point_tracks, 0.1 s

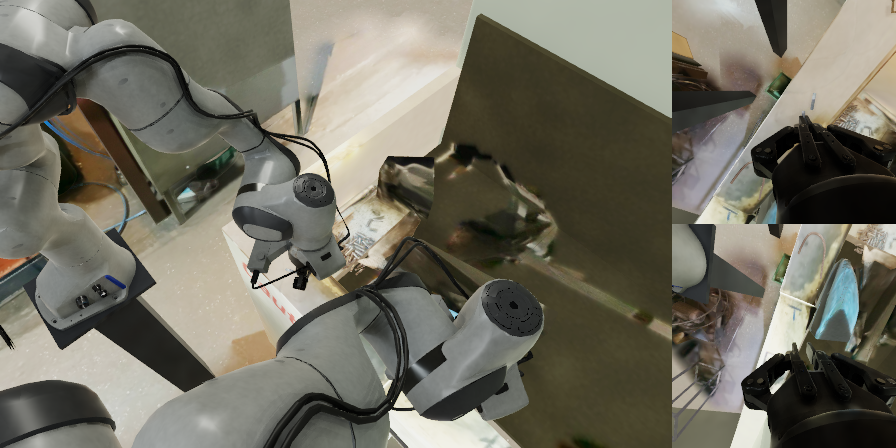R 193 269 783, 0 52 85, 45 -76 47, 22. L -74 121 1039, -11 52 85, 19 -83 53, 5. Camera 972, -1 -52 -85
0: (464.5, 361.7, 0.681)
1: (443.9, 391.5, 0.773)
2: (452.1, 369.2, 0.793)
10: (306.4, 252.7, 0.937)
11: (304.7, 272.3, 1.045)
12: (302.3, 281.8, 1.032)

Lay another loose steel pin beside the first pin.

0: (464.5, 361.7, 0.681)
1: (444.0, 391.5, 0.773)
2: (452.1, 369.3, 0.793)
10: (306.7, 258.1, 0.938)
11: (305.9, 277.3, 1.046)
12: (303.9, 285.2, 1.036)
